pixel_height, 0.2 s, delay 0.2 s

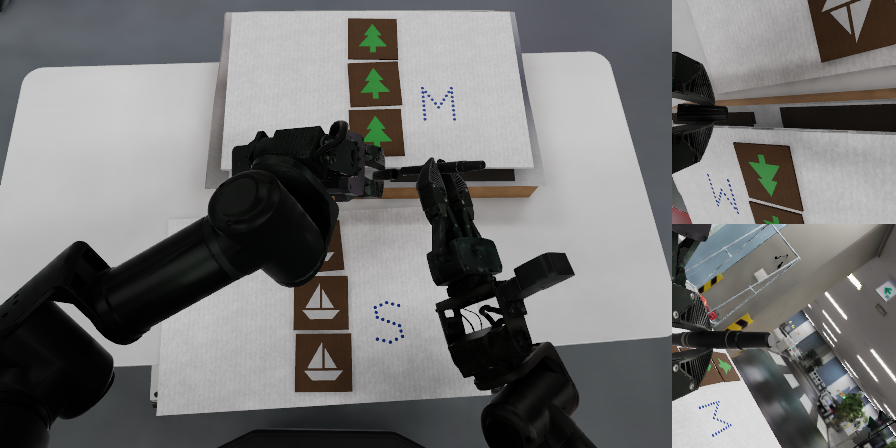R 143 640 330, -19 -1 98, 80 58 16, 15. L 74 710 353, 48 82 31, 1 -36 93, 16. Camera 867, 1 93 36, 100 -1 0

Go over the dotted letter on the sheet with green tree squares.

R426170214500500500485 L381175157500500500484
